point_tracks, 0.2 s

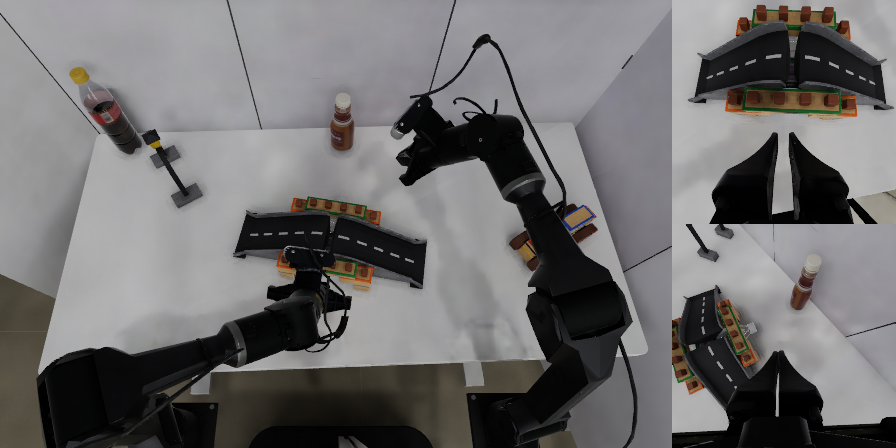R 128 -124 787, -45 2 89, 60 -73 31, 0. L -41 121 788, 6 -6 100, 99 13 -6, 12. Camera 852, 0 -43 -90
0: (447.4, 146.9, 0.680)
1: (400.8, 162.1, 0.784)
2: (406.6, 154.9, 0.790)
10: (305.7, 303.9, 0.668)
11: (322.9, 289.3, 0.787)
12: (305.9, 287.0, 0.789)

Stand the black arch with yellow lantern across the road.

0: (467.3, 151.6, 0.665)
1: (419.5, 162.2, 0.772)
2: (426.5, 155.6, 0.778)
10: (296.9, 284.6, 0.649)
11: (316.5, 271.8, 0.768)
12: (295.2, 270.2, 0.769)
